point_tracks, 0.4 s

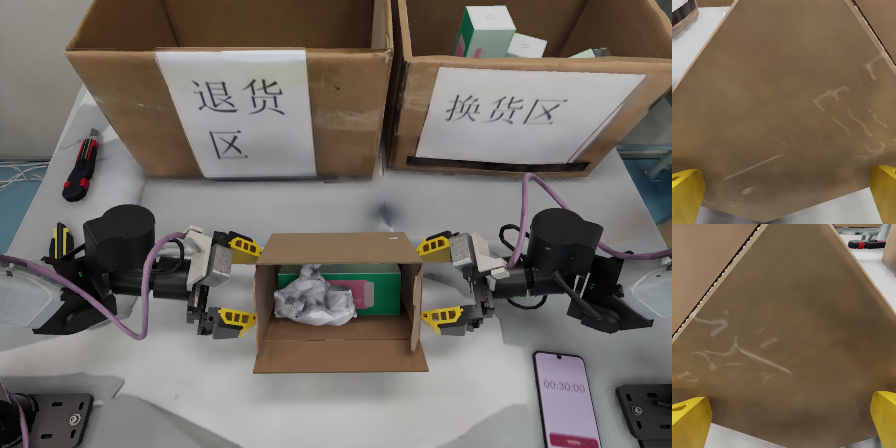R 123 88 570, -97 13 22, -1 -88 48, 80. L -114 92 573, 95 15 26, 1 85 -53, 84. Camera 631, 0 -53 -85
0: (511.3, 277.0, 0.543)
1: (426.4, 320.5, 0.545)
2: (418.2, 253.9, 0.594)
10: (167.8, 277.8, 0.541)
11: (252.9, 323.2, 0.545)
12: (259.9, 255.4, 0.600)

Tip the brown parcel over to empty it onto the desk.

0: (520.6, 277.7, 0.521)
1: (427.1, 313.6, 0.538)
2: (426.1, 239.9, 0.547)
10: (173.2, 278.0, 0.520)
11: (266.1, 315.2, 0.540)
12: (266.5, 239.1, 0.557)
